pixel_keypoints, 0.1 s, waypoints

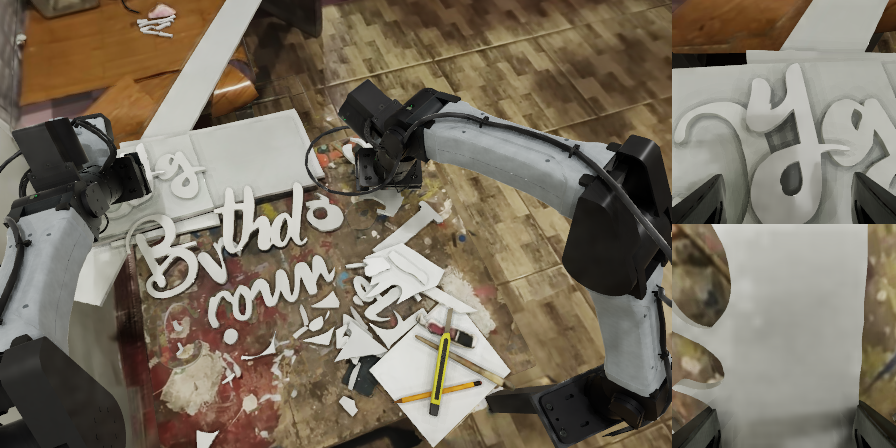R 85 -80 740, -3 17 99, 100 -4 4, 62. L -365 -86 681, -19 -31 93, 96 -24 12, 62. Camera 695, 0 -42 -91

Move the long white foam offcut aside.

R557418555529447549569447544 L261448499310416499263431500
